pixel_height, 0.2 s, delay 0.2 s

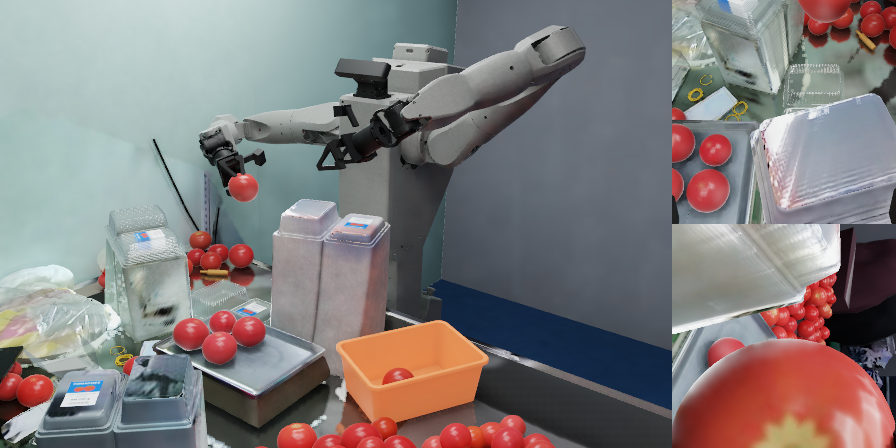R -249 520 1711, 49 36 -79, -9 -88 -46, 70. L -10 396 1502, -72 56 41, 55 9 83, 89. Base. Head 0 54. Camera 913, 0 34 94, 100 0 0

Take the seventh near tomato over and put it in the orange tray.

R249180423487491502489 L318154532505497504501 B500500501
